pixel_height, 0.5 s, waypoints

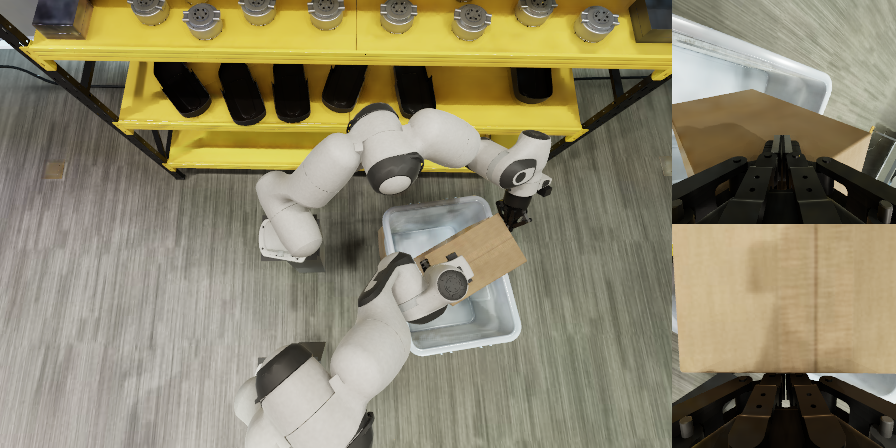R 301 1104 88, 12 98 13, 48 6 -87, 1. L 562 1090 247, 10 80 -59, 40 -57 -71, 2. Camera 1648, 0 97 23, 100 0 0

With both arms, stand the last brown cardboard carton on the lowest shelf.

R431270575505476496499 L487214576487481499499
